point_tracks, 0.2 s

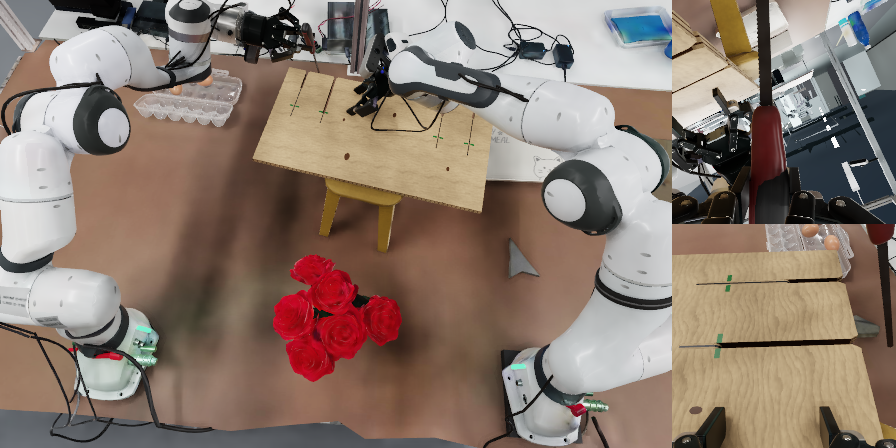R 48 -324 1206, -63 18 76, 27 -86 43, 71. L -70 -466 1166, 98 19 4, 19 -98 1, 30. Camera 1196, 2 -44 -90
0: (386.4, 82.3, 1.115)
1: (349.8, 114.3, 1.187)
2: (358.3, 88.7, 1.226)
10: (262.2, 31.7, 1.161)
11: (310.5, 32.3, 1.166)
12: (306.7, 51.2, 1.166)

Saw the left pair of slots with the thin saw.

0: (385.4, 85.8, 1.130)
1: (349.0, 117.3, 1.200)
2: (357.2, 91.9, 1.239)
10: (254.8, 33.4, 1.154)
11: (301.9, 42.9, 1.162)
12: (299.9, 50.3, 1.160)
